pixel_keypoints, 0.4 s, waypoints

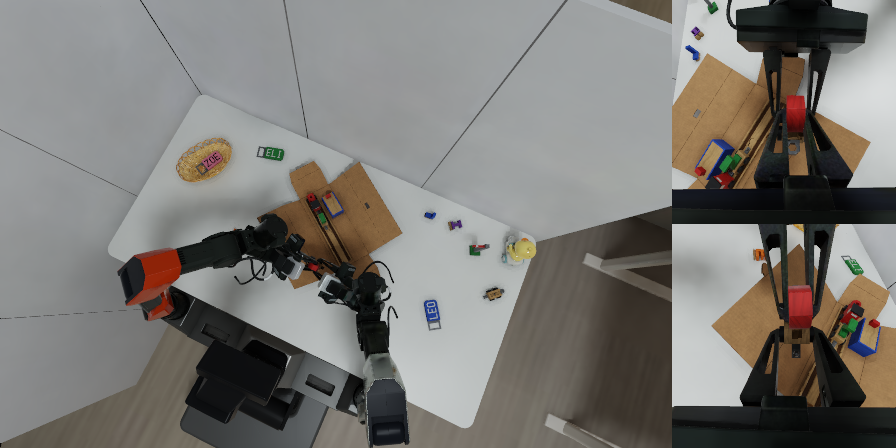R -45 115 969, -73 -48 49, 52 -85 -8, 29. L -62 107 944, 76 34 56, -47 88 9, 13. Camera 1103, 0 -20 -98

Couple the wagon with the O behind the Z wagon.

R516602497478573495485555495 L442543505479568504482559505
